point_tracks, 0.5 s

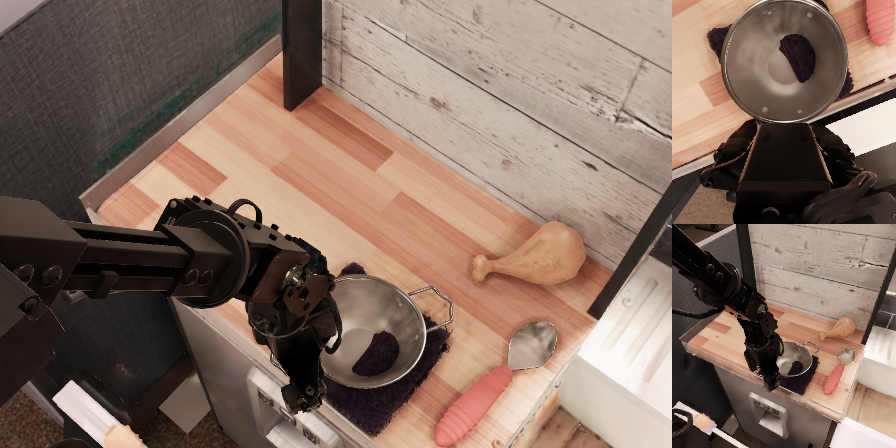R -37 103 619, 1 51 86, 42 78 -47, 51. Camera 619, 0 -52 -85
0: (274.8, 291.5, 0.516)
1: (267.8, 323.9, 0.635)
2: (305.8, 405.5, 0.602)

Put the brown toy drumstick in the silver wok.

0: (301.5, 240.5, 0.484)
1: (297.7, 288.3, 0.602)
2: (329.6, 363.9, 0.571)
